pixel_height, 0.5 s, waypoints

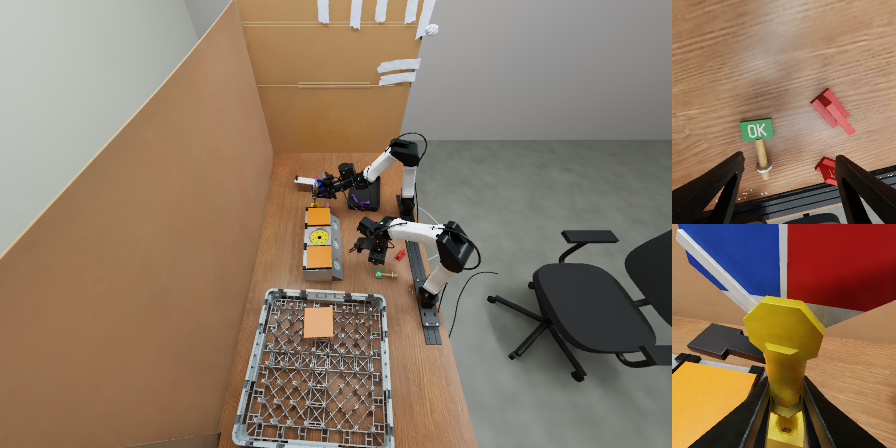R -95 889 870, -94 25 -22, -23 -1 97, 23. L 182 960 556, 3 99 11, 26 -11 96, 71. Camera 1060, 0 79 61, 100 0 0

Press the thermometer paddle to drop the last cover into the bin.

R316194167501501499477 L378266072490492491501
